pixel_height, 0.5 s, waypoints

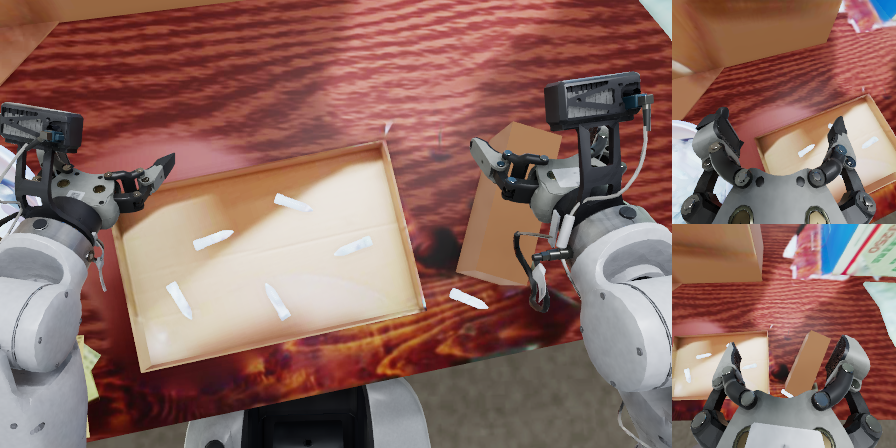R 231 512 161, -14 59 80, 99 1 17, 121. L -234 613 166, 15 56 81, 99 -4 -15, 121. Camera 850, 5 99 12, 100 -5 0

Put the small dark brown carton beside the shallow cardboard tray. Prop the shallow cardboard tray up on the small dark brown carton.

R529156279468514502500 L117191190491488501427
